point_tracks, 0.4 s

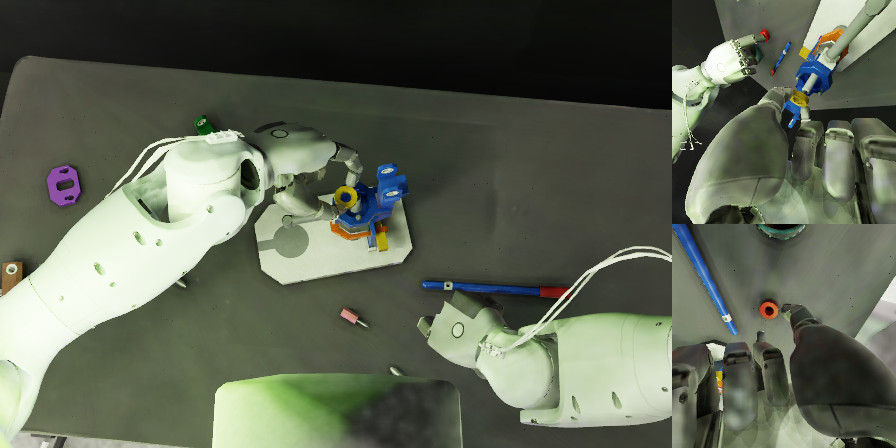R 175 163 997, 20 12 97, 64 73 -22, 44, tips -54 -63 201, -52 -116 200, -29 -73 101, -9 -77 96, 10 -85 87. L 10 -37 907, 47 44 77, 31 -89 33, 27, tips -45 78 195, -45 115 195, -23 80 98, -2 81 92, 15 86 84. Camera 1053, 0 -28 -96
0: (455.1, 341.1, 0.880)
1: (442.9, 320.5, 1.004)
2: (473.3, 354.7, 0.990)
3: (-0.054, -0.063, 0.201)
4: (-0.052, -0.116, 0.200)
5: (-0.029, -0.073, 0.101)
6: (-0.009, -0.077, 0.096)
7: (0.010, -0.085, 0.087)
10: (297.1, 147.6, 0.815)
11: (349.3, 180.1, 0.915)
12: (338.4, 211.8, 0.900)
13: (-0.045, 0.078, 0.195)
14: (-0.045, 0.115, 0.195)
15: (-0.023, 0.080, 0.098)
16: (-0.002, 0.081, 0.092)
17: (0.015, 0.086, 0.084)

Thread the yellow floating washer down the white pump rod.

0: (454.9, 341.3, 0.880)
1: (442.2, 320.0, 1.004)
2: (473.6, 355.3, 0.990)
3: (-0.054, -0.064, 0.201)
4: (-0.051, -0.116, 0.200)
10: (312.0, 141.8, 0.817)
11: (357.0, 185.0, 0.913)
12: (351.9, 198.3, 0.907)
